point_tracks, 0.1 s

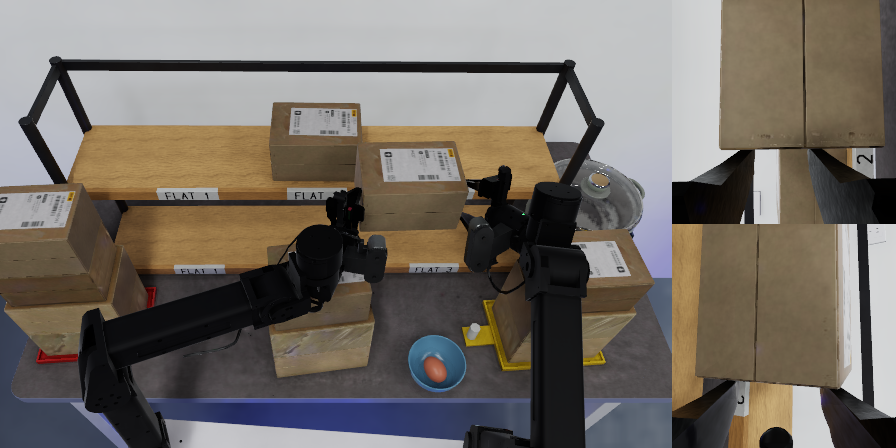R 221 -41 906, -46 -42 78, 1 -88 -47, 59. L 33 -38 888, 35 -69 63, -2 67 74, 37. Camera 1084, 2 -61 -79
0: (518.1, 230.0, 0.812)
1: (463.7, 220.1, 0.924)
2: (469.4, 178.1, 0.887)
10: (330.0, 253.5, 0.812)
11: (355.1, 212.9, 0.909)
12: (356.8, 188.6, 0.867)

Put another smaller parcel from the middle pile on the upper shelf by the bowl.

0: (523.4, 220.1, 0.818)
1: (459.9, 213.1, 0.920)
2: (465.3, 170.9, 0.880)
10: (355.2, 245.7, 0.826)
11: (389.3, 210.2, 0.916)
12: (392.5, 186.1, 0.873)
